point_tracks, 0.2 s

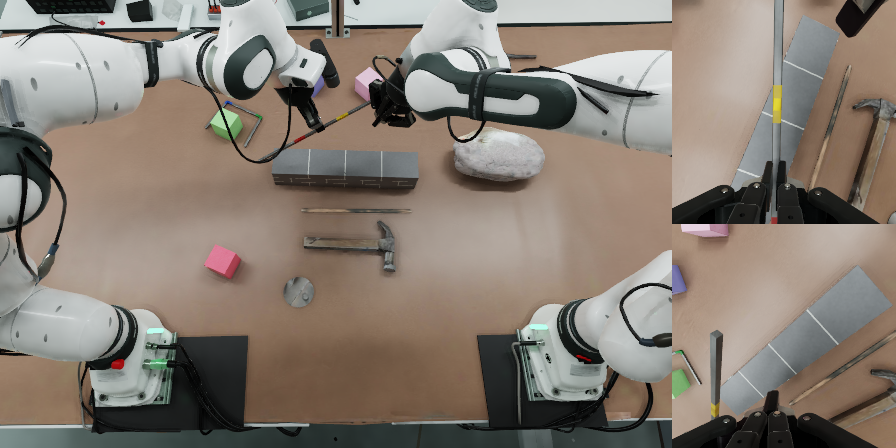R 96 -236 917, -33 31 89, 68 73 0, 0. L -41 -234 952, 34 41 85, 30 81 -51, 7. Camera 1037, -1 -35 -94
0: (402.7, 90.0, 0.810)
1: (374.7, 118.4, 0.917)
2: (380.7, 124.8, 0.917)
10: (297.7, 91.7, 0.850)
11: (320.3, 130.1, 0.945)
12: (317.2, 122.4, 0.959)

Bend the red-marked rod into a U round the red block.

0: (406.4, 87.8, 0.808)
1: (377.6, 116.7, 0.915)
2: (383.6, 123.0, 0.915)
10: (297.3, 92.0, 0.851)
11: (319.1, 129.5, 0.948)
12: (317.6, 123.3, 0.957)
